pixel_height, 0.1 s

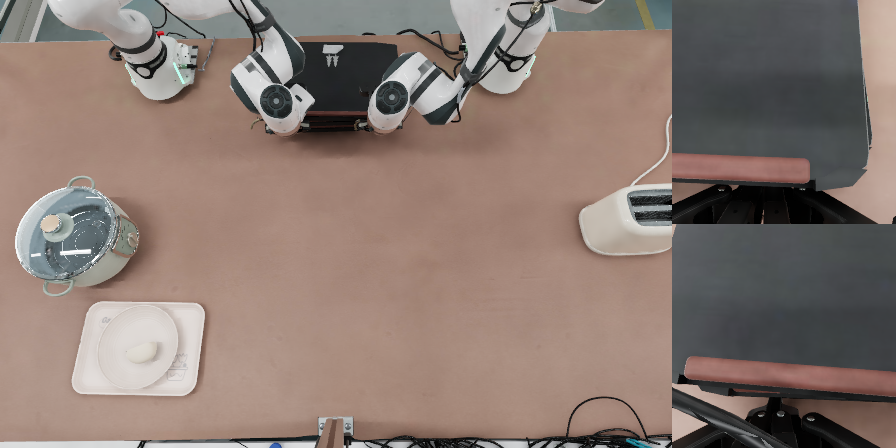R -156 1033 667, -4 92 39, 100 1 7, 0. L 108 1036 673, 1 92 39, 100 -1 1, 1. Camera 1052, -2 94 34, 100 2 0

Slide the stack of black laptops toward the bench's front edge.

R289120019503503503500 L380118017505501498499
